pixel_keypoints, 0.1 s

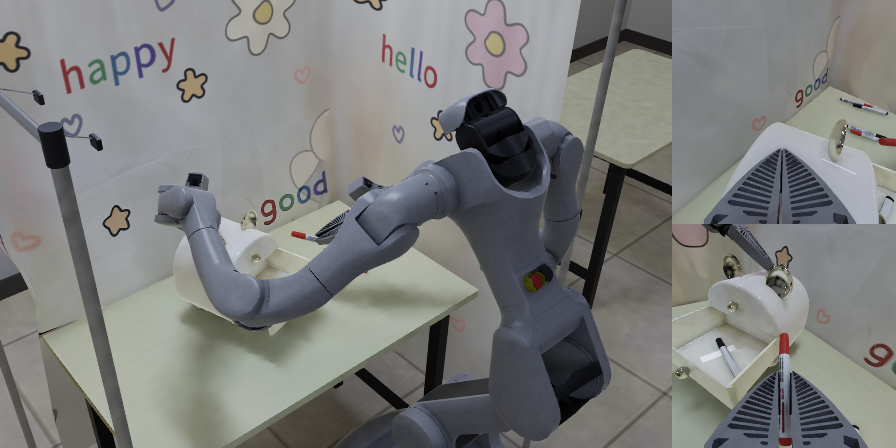R -38 35 1990, -81 43 39, 2 -65 76, 13. L -311 -1 1917, 9 12 99, 99 7 -10, 0. Camera 1332, 0 -83 -56

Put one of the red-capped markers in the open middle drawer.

R519488493481524493481517488 L365490500
